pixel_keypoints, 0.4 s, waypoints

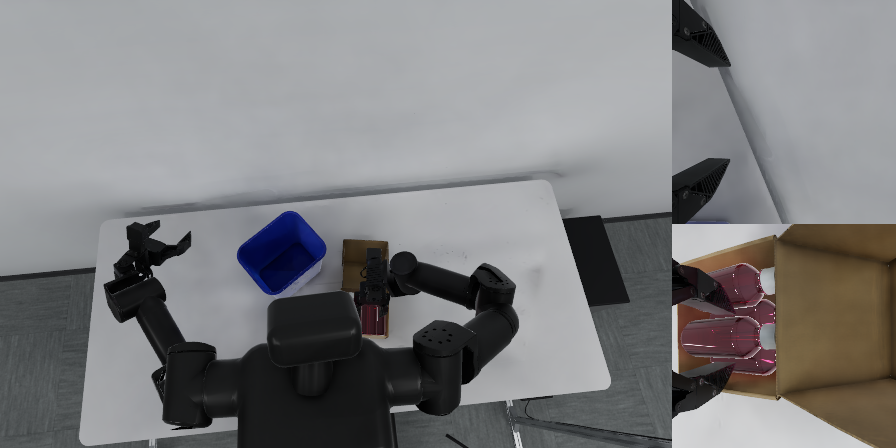R 111 293 1411, 0 62 79, 100 5 -4, 59. L -502 7 1363, 27 -53 80, 94 31 -11, 103. Camera 1512, 0 -35 -94

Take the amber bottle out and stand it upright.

R536612509528638508540639509
